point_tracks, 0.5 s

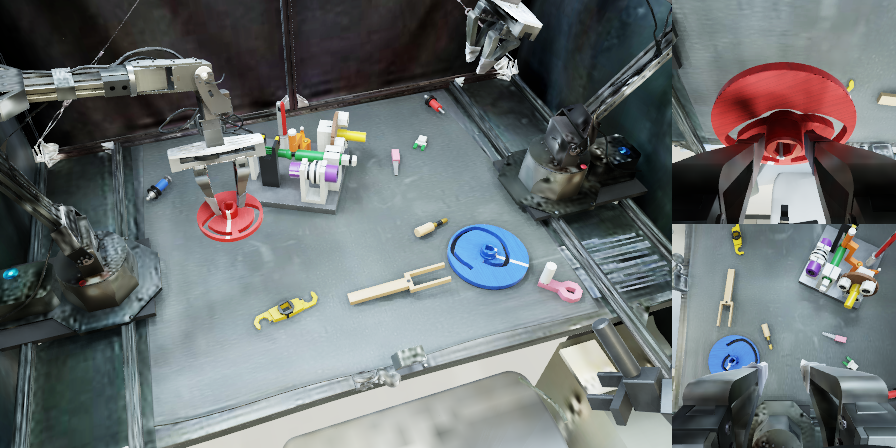R 237 -274 938, -36 71 61, -29 -71 64, 29. L -179 -29 926, 10 88 46, 95 -22 21, 28. Camera 864, 0 -67 -74
0: (516.1, -7.1, 0.864)
1: (483.3, 68.9, 0.922)
2: (470.1, 54.0, 0.953)
10: (214.0, 137.5, 0.872)
11: (242.7, 203.4, 0.931)
12: (214.3, 209.4, 0.921)

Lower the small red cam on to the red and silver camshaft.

10: (221.1, 108.9, 0.914)
11: (247.2, 171.8, 0.976)
12: (237.0, 176.2, 0.969)
